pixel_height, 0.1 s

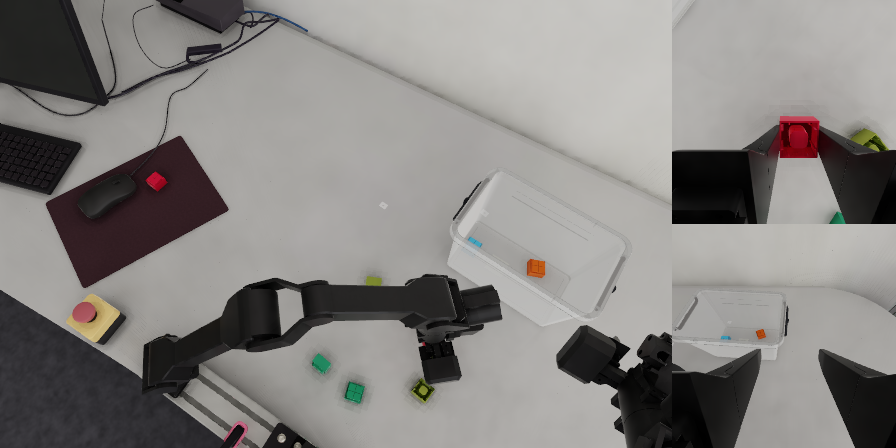R 389 606 107, 43 63 65, 84 0 -55, 53. L 183 883 193, 18 98 1, 13 -1 -99, 27. Camera 935, 0 90 44, 100 0 0

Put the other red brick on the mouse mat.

R636356329500500500501 L425337057500500500486
